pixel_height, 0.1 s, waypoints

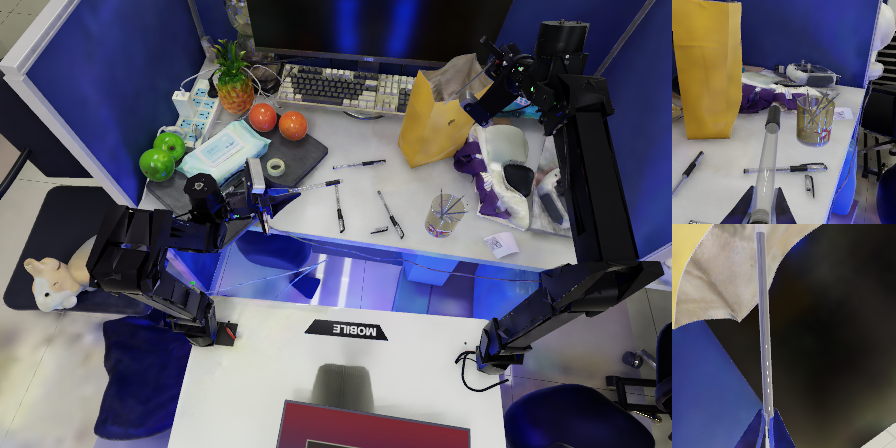R 304 508 618, -12 48 87, -78 -59 21, 2. L -81 716 461, 97 0 25, 25 -2 -97, 8. Camera 894, 1 88 47, 100 -1 0

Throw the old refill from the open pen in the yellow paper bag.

R495043397512497489498 L294193178501500501492
